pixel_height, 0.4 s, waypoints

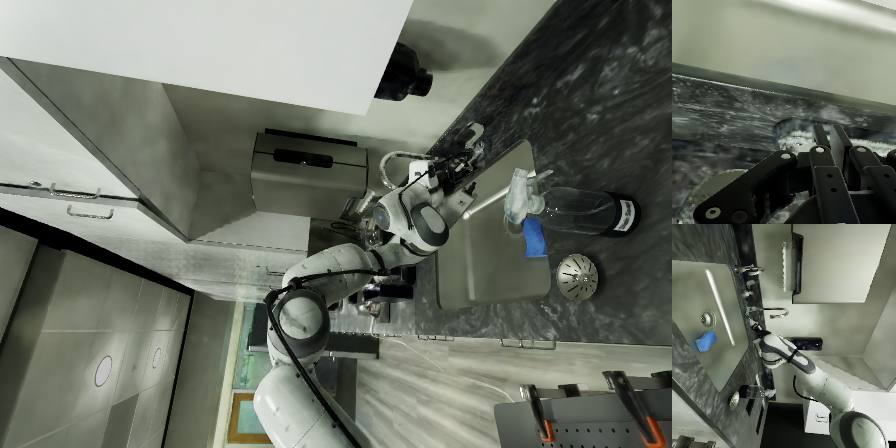R -552 497 697, 6 82 57, -100 2 8, 11. Camera 555, -77 14 62, 18 98 0

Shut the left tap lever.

R457205041507532535499
